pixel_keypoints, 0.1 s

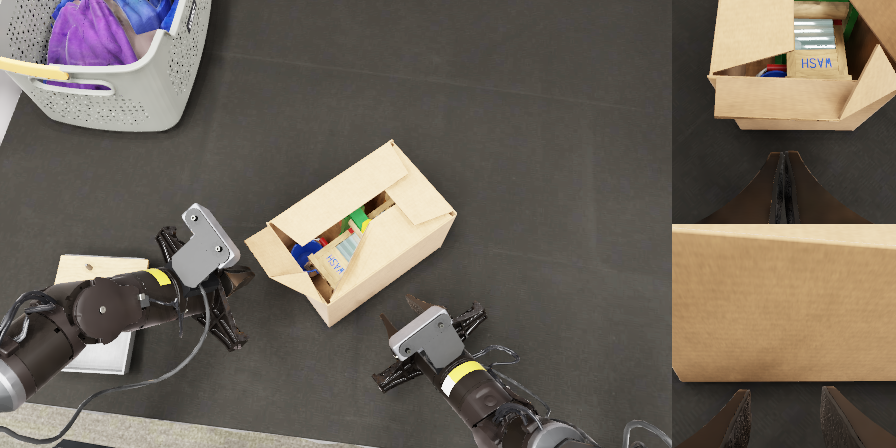R 87 120 791, -44 -46 77, 82 -55 14, 36. L -114 65 722, 52 -6 85, 59 75 -31, 0. Camera 854, 0 -36 -93

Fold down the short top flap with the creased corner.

R639700492568638505619594502 L348592519423579517414560516
